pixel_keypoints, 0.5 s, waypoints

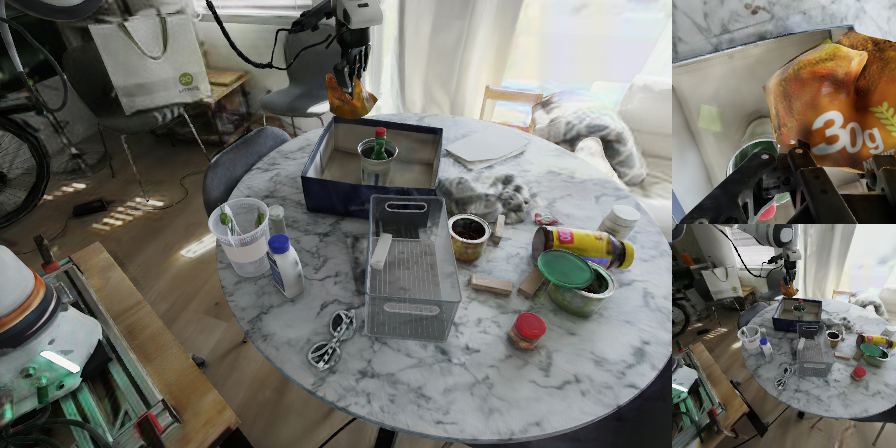R 39 -317 811, 2 63 77, 49 -68 54, 34. Camera 571, -5 -72 -69

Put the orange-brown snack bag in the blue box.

R520299603517366604521361581
